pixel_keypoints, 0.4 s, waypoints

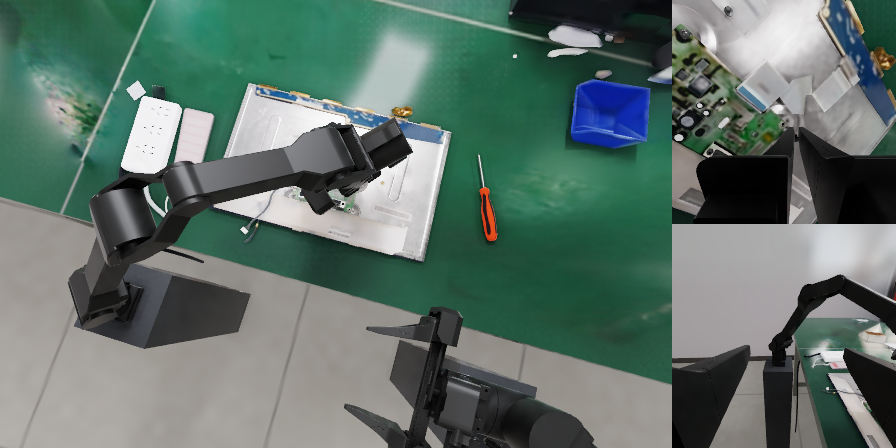R 34 168 477, -95 -29 4, 30 -93 21, 85. L 44 -93 772, 21 -8 98, 82 -54 -22, 4. Camera 781, 0 -22 -98

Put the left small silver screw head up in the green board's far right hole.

R629764500516786500542650500 L516407502526419506521431501
